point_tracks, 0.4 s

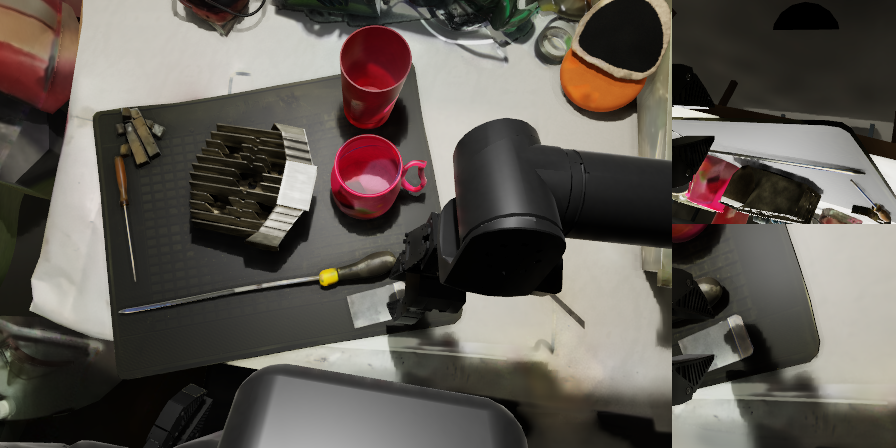R 88 93 780, -18 24 96, -11 96 -26, 33. L -195 247 791, 44 -68 58, -9 -68 -73, 26. Camera 856, 1 -20 -98
0: (428.0, 278.5, 0.665)
1: (400.9, 272.3, 0.787)
2: (397.7, 310.1, 0.773)
10: (142.9, 480.6, 0.721)
11: (193.0, 392.2, 0.774)
12: (201.8, 406.8, 0.807)

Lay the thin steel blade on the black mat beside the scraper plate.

0: (538.6, 286.4, 0.666)
1: (519.8, 286.7, 0.786)
2: (502.7, 312.4, 0.778)
10: (143.0, 480.6, 0.721)
11: (193.1, 392.3, 0.774)
12: (202.0, 406.9, 0.808)
